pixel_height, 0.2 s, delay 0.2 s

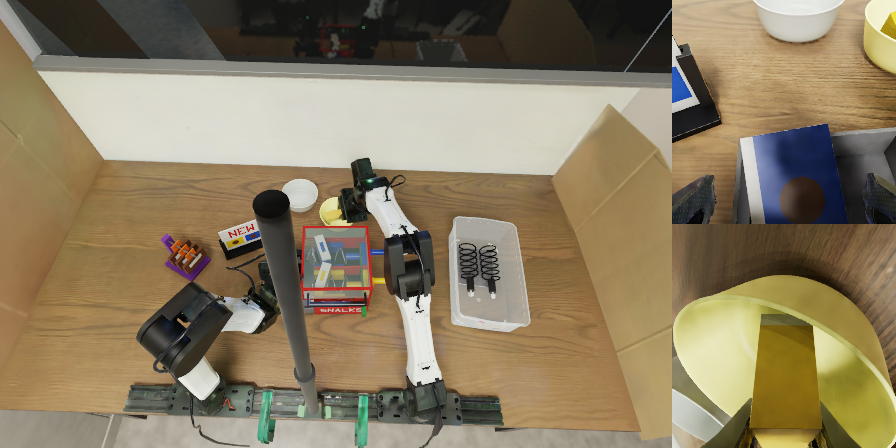R 35 945 645, -39 87 29, 21 39 -90, 25. L -126 938 476, 3 47 88, 100 0 -4, 71. Camera 1008, 2 84 54, 100 -2 0

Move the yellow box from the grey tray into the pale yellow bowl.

R342213064501500500514 L286260070500500500499
